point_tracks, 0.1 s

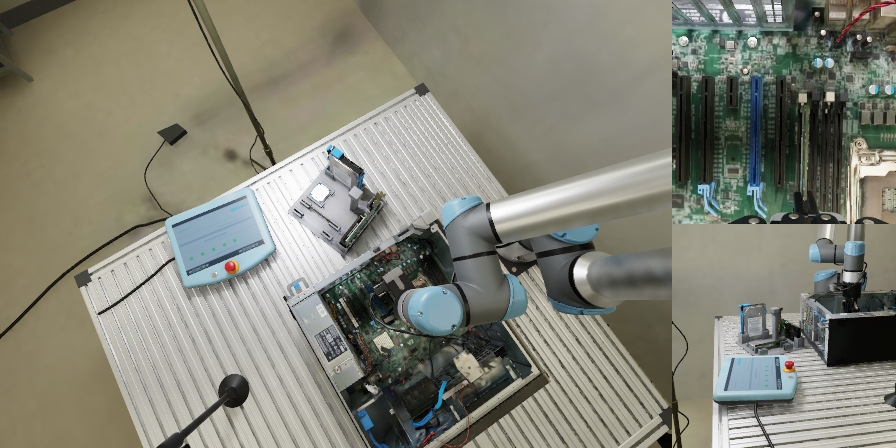R 163 211 792, 0 24 97, 85 -51 12, 3. Camera 896, 0 -24 -97
0: (410.5, 307.4, 0.675)
1: (395.9, 308.7, 0.790)
2: (403.3, 303.9, 0.793)

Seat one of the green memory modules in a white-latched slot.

0: (410.0, 307.4, 0.678)
1: (396.1, 308.4, 0.793)
2: (402.5, 304.2, 0.796)
